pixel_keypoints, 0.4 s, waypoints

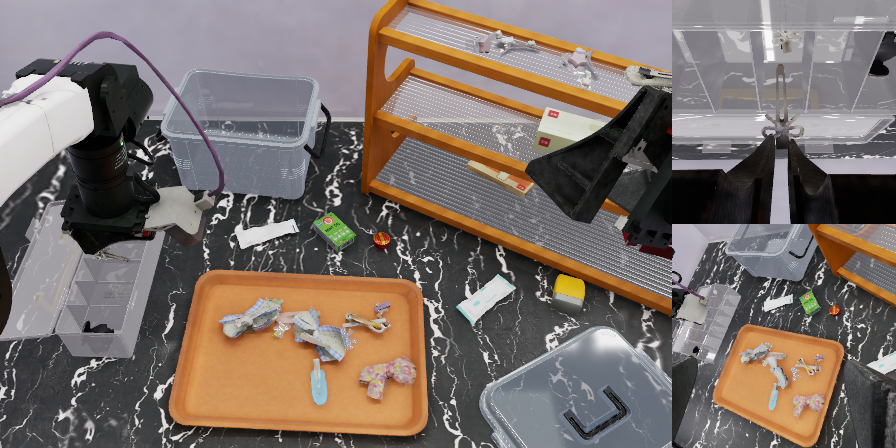R 202 -41 528, -42 -53 74, 82 12 56, 92. L -306 27 797, -10 65 75, -3 76 -65, 7. Camera 734, 0 -65 -76

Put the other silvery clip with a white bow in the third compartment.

R858549500698411499780442500 L246462525262566524267547518
